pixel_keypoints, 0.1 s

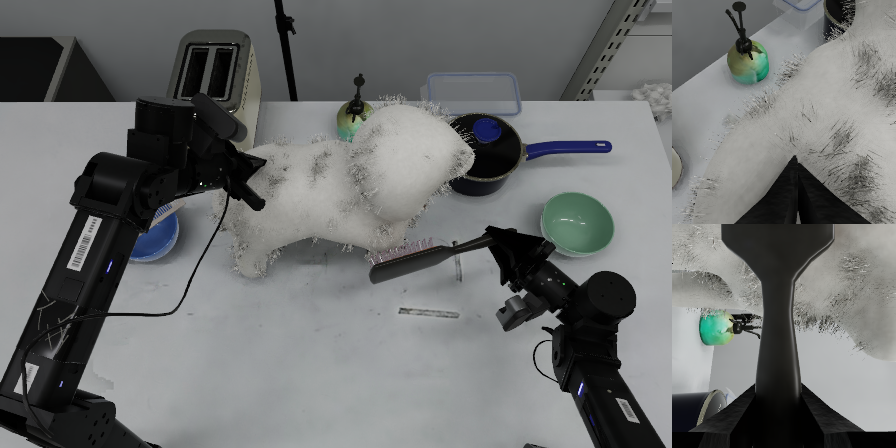R 245 18 777, -66 -66 36, -3 -46 -89, 23. L -116 -88 733, 55 -17 82, 69 64 -33, 0. Camera 895, -3 -45 -89

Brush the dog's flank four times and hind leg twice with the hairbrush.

R708581510648502499652494525 L361428512427429514418417514
